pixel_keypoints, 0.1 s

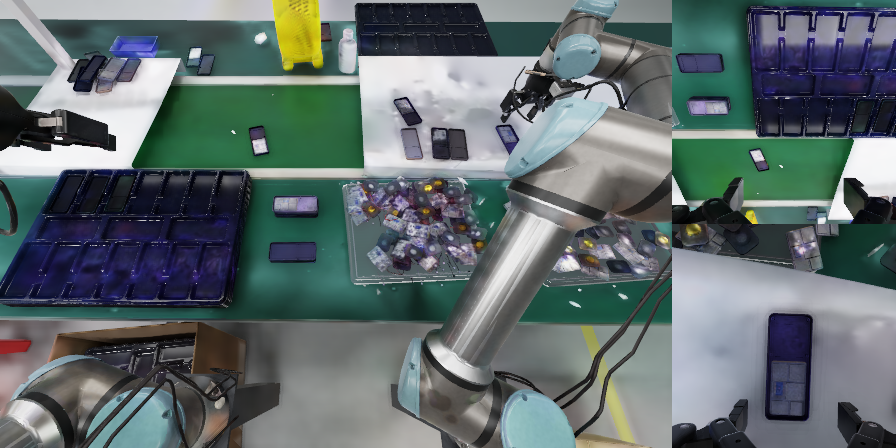R 544 -318 888, -1 46 89, -99 12 -7, 80. L -368 -116 426, -1 -4 100, -100 0 -1, 88. Camera 762, 0 -46 -89

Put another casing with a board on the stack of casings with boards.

R704291502696341502662346502
